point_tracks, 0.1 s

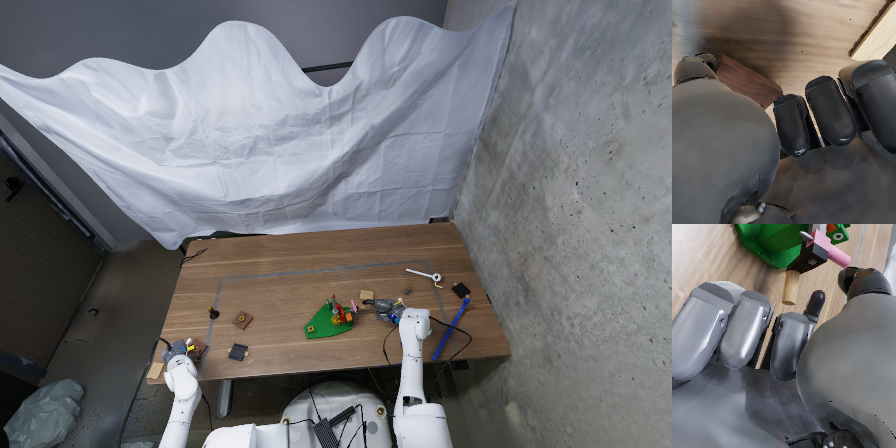R 120 333 1312, -98 11 18, -20 -36 -91, 18, tips -67 -151 218, -66 -177 218, -31 -144 124, -10 -148 121, 4 -150 111. L -593 543 1270, 3 68 73, -89 -31 32, 63, tips -60 126 229, -59 203 230, -23 143 133, -4 147 129, 11 154 118. Camera 1311, -3 -66 -75
0: (393.3, 301.1, 1.290)
1: (365.1, 303.4, 1.329)
2: (364.0, 302.3, 1.294)
3: (-0.067, -0.151, 0.218)
4: (-0.066, -0.177, 0.218)
5: (-0.031, -0.144, 0.124)
6: (-0.010, -0.148, 0.121)
7: (0.004, -0.150, 0.111)
10: (179.0, 345.3, 1.182)
11: (183.3, 352.3, 1.284)
12: (198.5, 361.4, 1.257)
13: (-0.060, 0.126, 0.229)
14: (-0.059, 0.203, 0.230)
15: (-0.023, 0.143, 0.133)
16: (-0.004, 0.147, 0.129)
17: (0.011, 0.154, 0.118)

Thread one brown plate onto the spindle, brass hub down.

0: (393.3, 301.1, 1.290)
1: (365.1, 303.5, 1.330)
2: (363.9, 302.2, 1.293)
3: (-0.066, -0.152, 0.218)
4: (-0.065, -0.176, 0.218)
6: (-0.010, -0.148, 0.122)
10: (179.1, 345.5, 1.183)
11: (187.6, 354.7, 1.278)
12: (194.9, 359.1, 1.264)
17: (0.011, 0.155, 0.117)
